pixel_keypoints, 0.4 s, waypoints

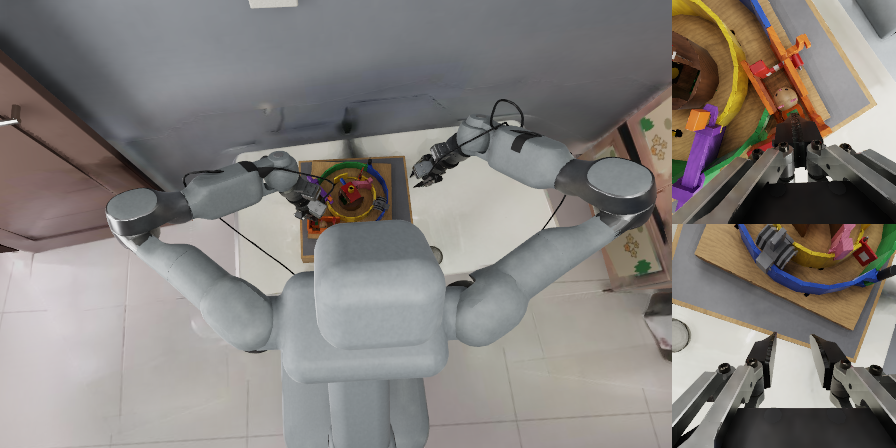R 255 -139 1202, -33 27 91, -37 -92 14, 35. L -67 -14 1217, 24 40 88, -45 85 -26, 0. Camera 1316, 0 -31 -95

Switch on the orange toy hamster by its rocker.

R609409510589446506585418512 L468470505478498505481491505
